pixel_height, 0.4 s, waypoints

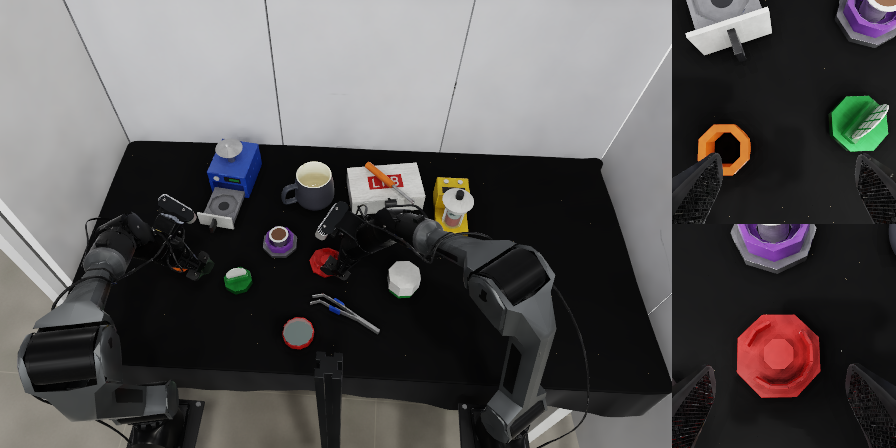R 0 907 572, -48 83 26, 47 -1 88, 82. L -290 868 539, 24 89 38, 86 -1 -51, 86. Camera 961, 0 81 58, 100 0 0

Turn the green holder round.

R339256052497500498501 L214264084489497507511
